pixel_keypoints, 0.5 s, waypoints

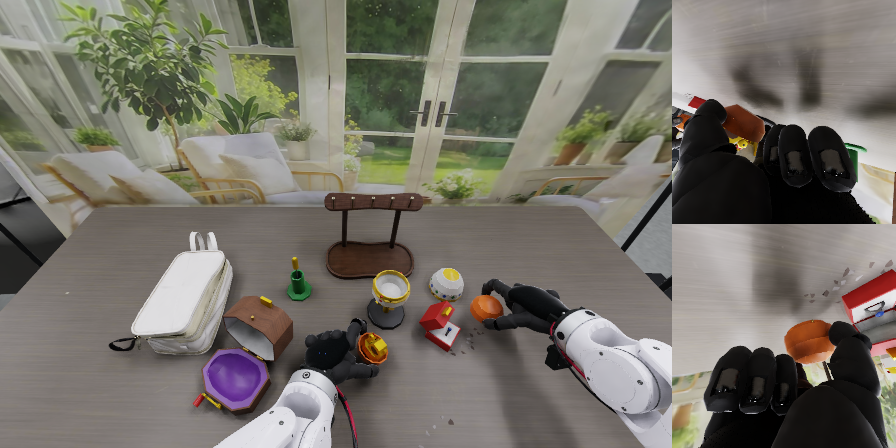R 334 187 625, -59 44 68, -31 65 -69, 55, tips -34 -113 210, -19 -181 206, -10 -118 108, 4 -116 107, 15 -113 96. L 53 264 588, 74 40 54, -19 -65 74, 57, tips -34 122 201, -18 185 195, -8 128 111, 4 125 96, 20 119 86. Camera 616, 0 -73 -68

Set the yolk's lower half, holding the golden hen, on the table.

R711616527652628499652648546t500500500i500500500 L481680509524683482528708536t500500500i500500500
